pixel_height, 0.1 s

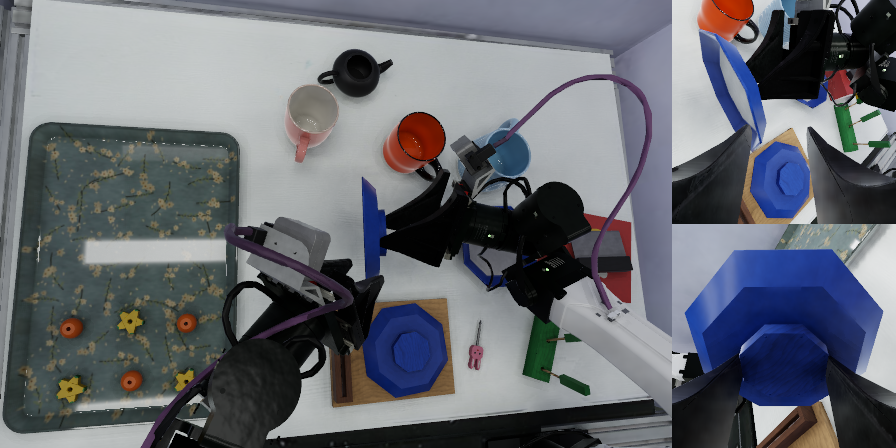R 192 550 81, -97 13 20, 22 81 54, 60. L 121 449 19, 65 25 72, 68 -62 -40, 40. Camera 708, 21 97 15, 98 -21 0

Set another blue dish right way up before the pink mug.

R396226191513495508459 L370265242491505501501
